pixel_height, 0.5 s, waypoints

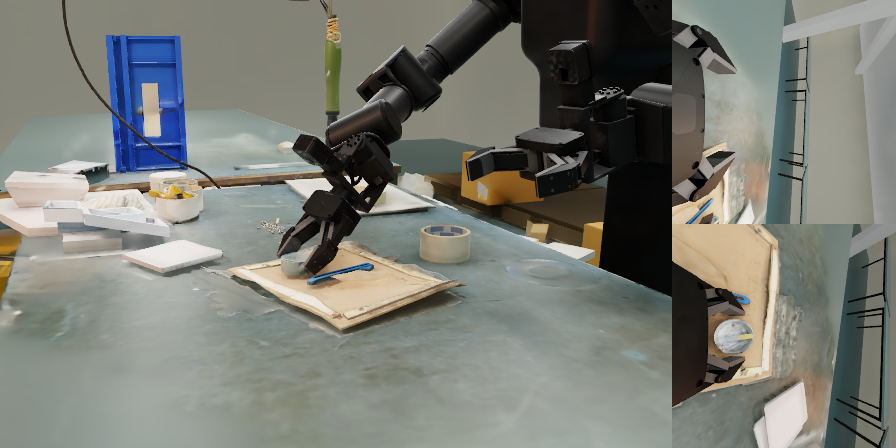R -61 321 1036, -55 71 -44, -62 0 78, 67. L 182 145 779, -83 25 -49, -51 -1 86, 107. Camera 346, 0 24 97, 100 0 0

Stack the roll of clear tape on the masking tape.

R298243055500500501501
